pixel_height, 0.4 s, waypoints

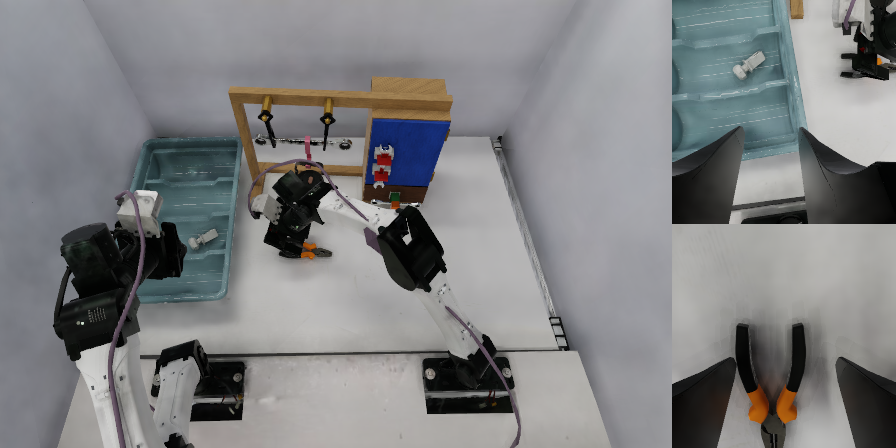R -113 906 516, -51 86 10, 17 -2 99, 82. L -309 649 350, 8 50 86, 100 0 -9, 46. Camera 942, 1 85 53, 100 -1 0

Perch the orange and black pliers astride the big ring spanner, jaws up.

R292244030495500497501 L170247294500500500501
